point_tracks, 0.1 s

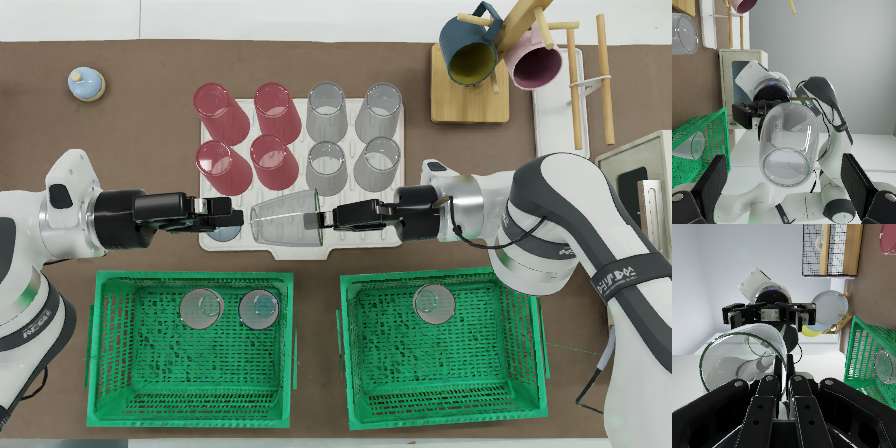R -30 -3 587, -99 8 -6, -5 13 99, 6. L -124 -15 560, 100 -6 6, 5 -13 -99, 87. Camera 879, 2 -11 -99
0: (402.0, 214.3, 0.595)
1: (313.2, 220.1, 0.575)
2: (313.2, 222.7, 0.600)
10: (141.8, 218.6, 0.553)
11: (230.7, 205.2, 0.507)
12: (244.9, 218.6, 0.613)

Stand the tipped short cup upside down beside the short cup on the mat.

0: (395.7, 206.6, 0.602)
1: (308.1, 211.8, 0.581)
2: (307.7, 213.9, 0.601)
10: (139.5, 217.4, 0.553)
11: (225.4, 202.5, 0.502)
12: (243.7, 214.4, 0.609)
